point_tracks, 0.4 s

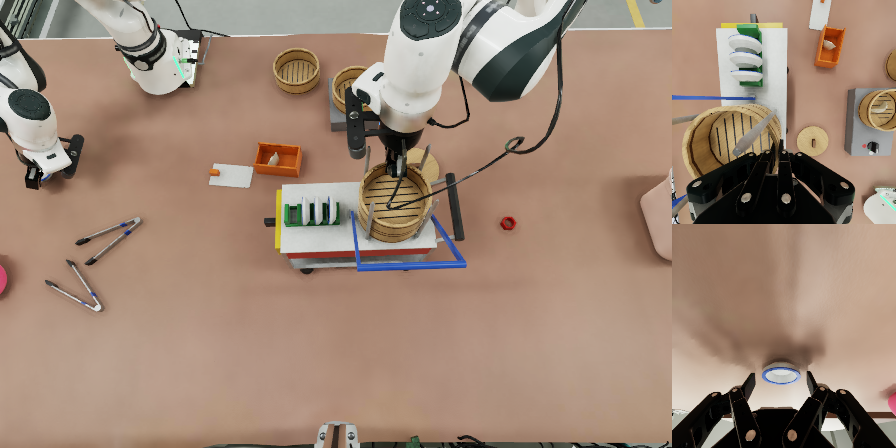R -845 -149 1055, -56 30 77, 2 94 -35, 83. L 110 -116 745, 1 35 94, -4 -94 35, 8. Camera 933, -2 -35 -94
0: (37.3, 153.1, 0.962)
1: (44.7, 156.0, 1.073)
2: (35.4, 188.2, 1.037)
10: (399.7, 131.7, 0.633)
11: (390.1, 160.5, 0.750)
12: (391.3, 172.5, 0.741)

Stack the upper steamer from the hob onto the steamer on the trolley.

0: (37.2, 153.0, 0.962)
1: (44.4, 156.4, 1.072)
2: (35.5, 187.6, 1.038)
10: (398.4, 131.4, 0.634)
11: (389.0, 160.9, 0.751)
12: (390.0, 170.8, 0.743)
